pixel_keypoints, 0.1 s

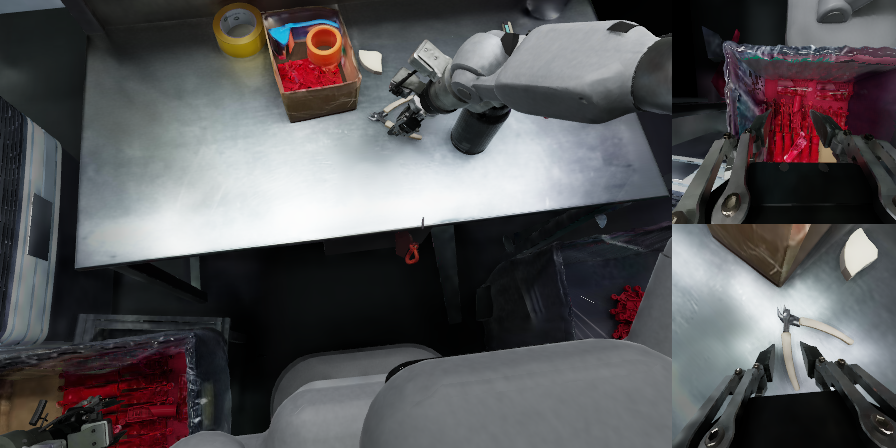R 127 -210 939, -32 9 94, 53 -81 26, 38. L -422 379 864, 26 13 96, 16 97 -17, 56. Camera 849, 0 -30 -95

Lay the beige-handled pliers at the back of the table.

R587326504556359509561349498 L236818500288820499285755501
